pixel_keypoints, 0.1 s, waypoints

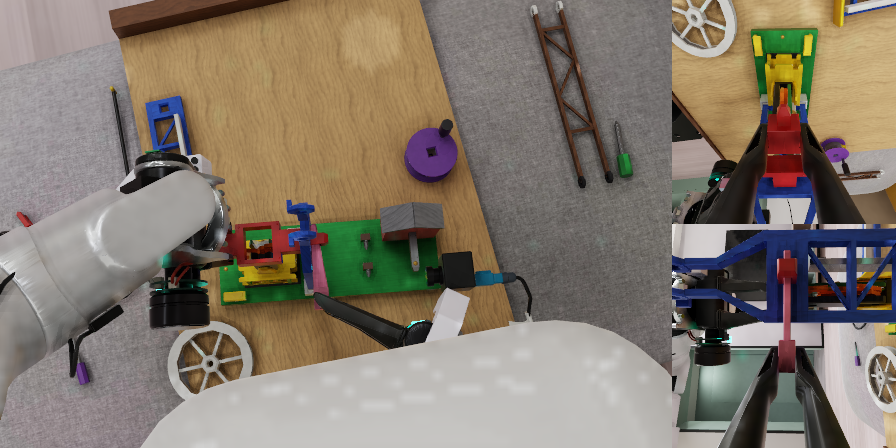R -9 69 626, -90 -41 11, 2 20 98, 9. L -96 18 630, 20 18 96, -8 -98 20, 20. Camera 781, 0 -20 -98

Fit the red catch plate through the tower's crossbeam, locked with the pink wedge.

R615700501490610508490614493 L336491500392515497393548503
